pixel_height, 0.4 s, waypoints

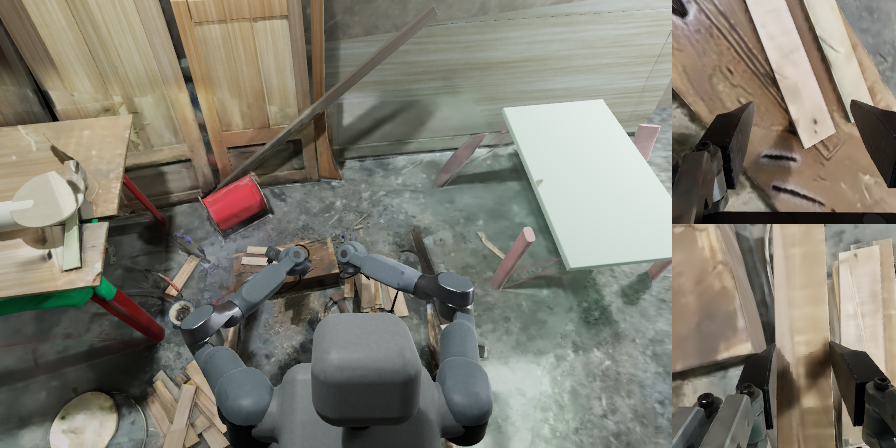R 44 1430 707, 1 94 34, 100 -1 0, 33. L -216 1421 717, -22 87 43, 41 -31 85, 59. Camera 1604, -1 85 53, 100 1 0

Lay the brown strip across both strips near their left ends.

R345262191500503501467 L294272189506522510501
